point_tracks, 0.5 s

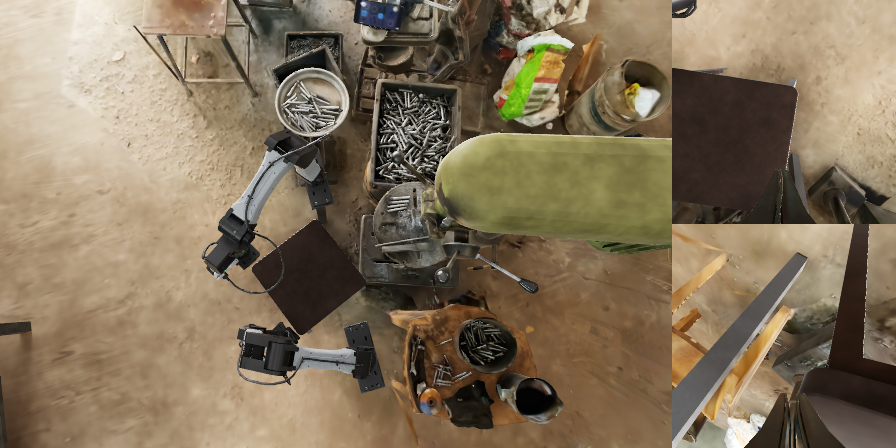R -148 423 1453, 49 23 84, -55 -67 50, 6. L -287 104 1187, -17 38 91, -73 -67 14, 0. Camera 1666, 0 -19 -98
0: (276.2, 338.7, 1.352)
1: (297.9, 341.2, 1.446)
2: (294.4, 335.5, 1.459)
10: (239.1, 245.5, 1.078)
11: (238.9, 256.3, 1.189)
12: (243.6, 260.8, 1.186)

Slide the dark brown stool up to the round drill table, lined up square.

0: (274.0, 337.4, 1.290)
1: (292.1, 342.4, 1.392)
2: (286.2, 331.2, 1.409)
10: (220.4, 270.5, 1.079)
11: (225.4, 275.8, 1.194)
12: (229.5, 280.7, 1.191)
